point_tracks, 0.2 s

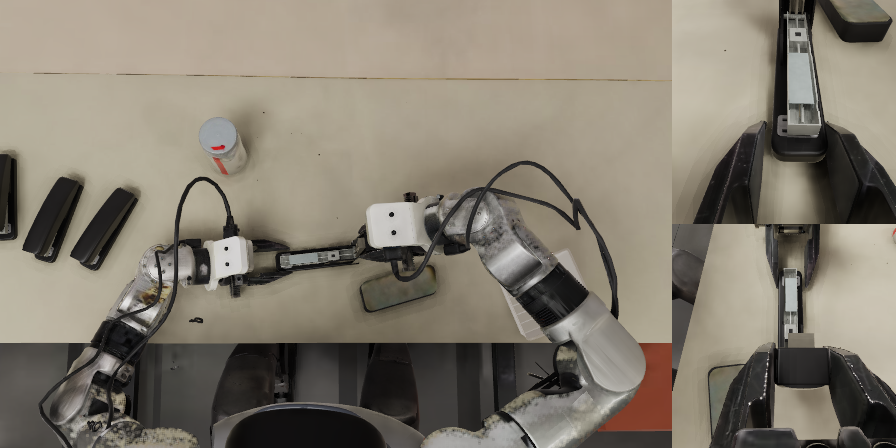R 41 25 752, -71 21 67, -12 -98 17, 26. L -75 55 846, 90 -3 42, 11 98 -16, 29. Camera 855, 3 -16 -99
0: (447.8, 223.8, 0.671)
1: (371.0, 261.3, 0.748)
2: (366.3, 225.6, 0.756)
10: (199.0, 267.6, 0.795)
11: (284.9, 279.2, 0.842)
12: (281.6, 245.3, 0.850)

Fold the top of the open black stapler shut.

0: (416.3, 227.1, 0.670)
1: (342.1, 262.8, 0.746)
2: (337.7, 230.5, 0.753)
10: (199.0, 267.6, 0.795)
11: (284.0, 269.2, 0.845)
12: (282.6, 255.3, 0.848)
